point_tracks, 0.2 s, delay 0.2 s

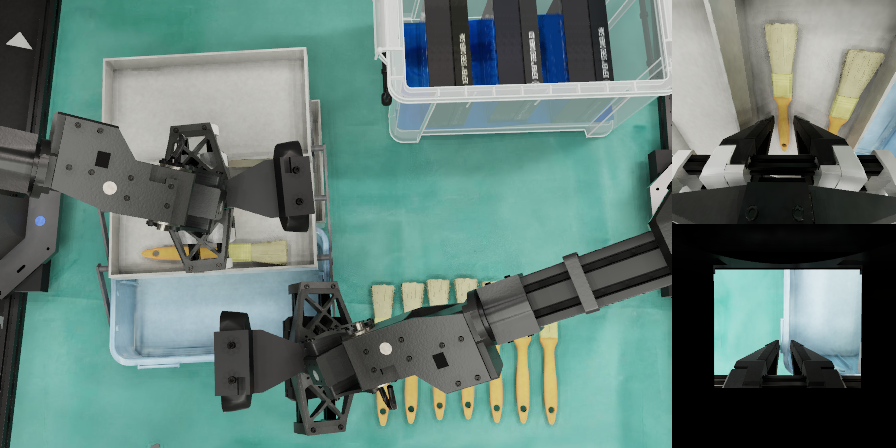R -49 151 718, -39 19 90, -5 -98 19, 11. L -143 -28 732, -1 -2 100, 10 99 2, 24. Camera 799, -2 -18 -98
0: (333.6, 355.9, 0.610)
1: (294.0, 370.0, 0.715)
2: (293.0, 342.4, 0.721)
10: (191.2, 197.6, 0.612)
11: (215.8, 218.7, 0.732)
12: (211.9, 180.9, 0.731)

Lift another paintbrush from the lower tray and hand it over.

0: (333.6, 355.9, 0.610)
1: (293.9, 367.0, 0.716)
2: (293.1, 345.4, 0.720)
10: (192.3, 192.2, 0.617)
11: (217.1, 221.4, 0.735)
12: (212.5, 184.1, 0.738)
